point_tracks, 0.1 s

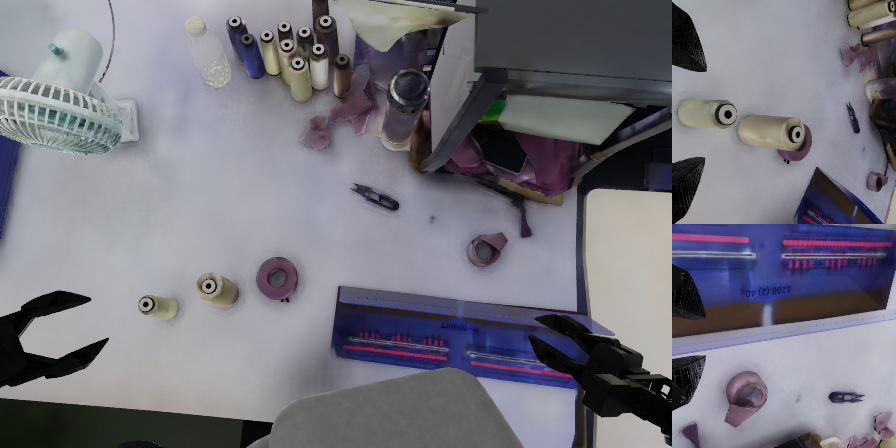R 356 186 845, -45 -27 85, 25 -95 -17, 29. L -390 157 783, 66 -21 72, 51 84 -21, 69. Camera 980, 0 -25 -97
0: (600.6, 365.4, 0.743)
1: (533.5, 342.3, 0.850)
2: (542.5, 316.9, 0.841)
10: (13.2, 349.6, 0.697)
11: (108.3, 344.4, 0.774)
12: (86.5, 296.3, 0.793)

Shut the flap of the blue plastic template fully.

0: (597.3, 379.9, 0.750)
1: (532.1, 350.4, 0.856)
2: (541.8, 326.7, 0.844)
10: (13.3, 349.6, 0.697)
11: (108.5, 344.6, 0.774)
12: (86.5, 296.1, 0.793)
